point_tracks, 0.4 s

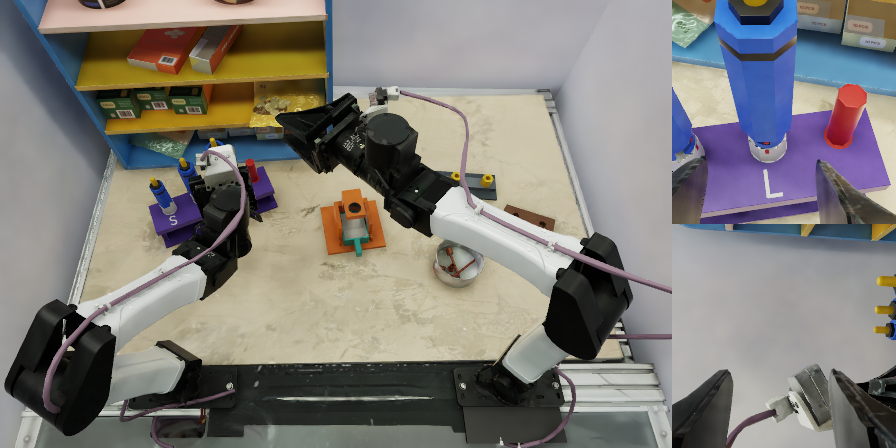R -74 -155 763, -70 -60 40, 13 44 89, 45. L -217 -77 922, -27 -72 63, 96 -24 14, 51. Camera 949, 0 -49 -87
0: (342.1, 168.6, 0.715)
1: (285.3, 114.4, 0.734)
2: (294.0, 139.7, 0.792)
10: (232.8, 229.2, 0.846)
11: (242.4, 180.0, 0.927)
12: (206.2, 188.4, 0.918)

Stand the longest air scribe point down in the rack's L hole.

done
